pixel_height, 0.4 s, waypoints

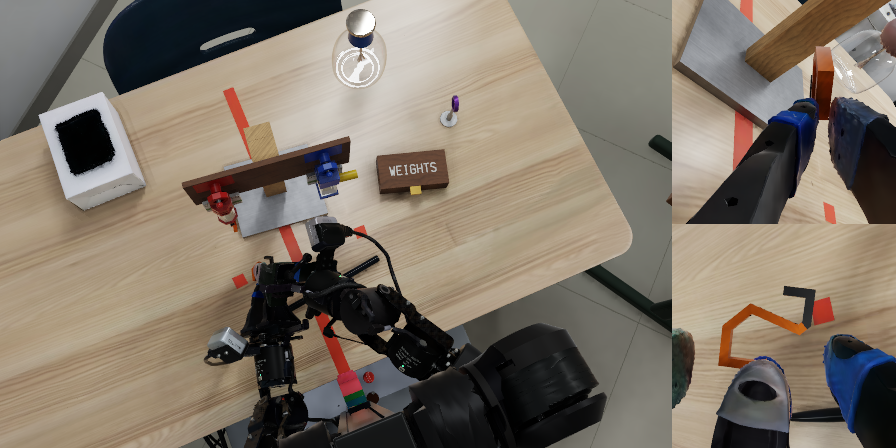R -89 978 168, -69 62 38, 71 68 17, 49. L -103 996 150, -14 7 99, 64 -75 14, 5. Camera 1105, 0 97 23, 100 0 0

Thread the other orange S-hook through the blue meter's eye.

R289273173506500529468 L266283128505503491495
